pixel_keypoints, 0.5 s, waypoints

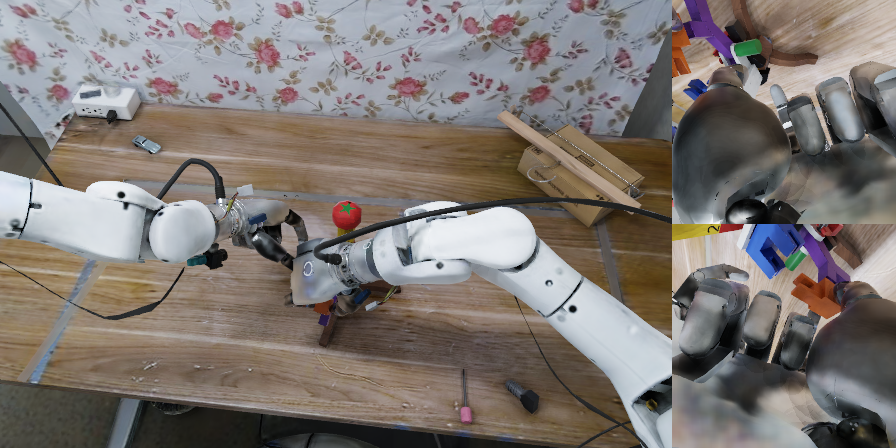R -20 130 825, 0 59 81, 94 28 -21, 19, tips 32 -144 243, 31 -174 243, 29 -143 144, 51 -138 138, 63 -148 117. L -58 59 874, 42 72 55, 0 -60 80, 32, tips -44 149 230, -42 190 229, -14 157 133, 6 159 130, 23 168 117. Camera 891, 0 -60 -80

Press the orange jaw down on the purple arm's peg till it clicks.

R486565510482621506494626511i500500500 L430473500466536502464569498t500500500i500499500m500500500r500500500
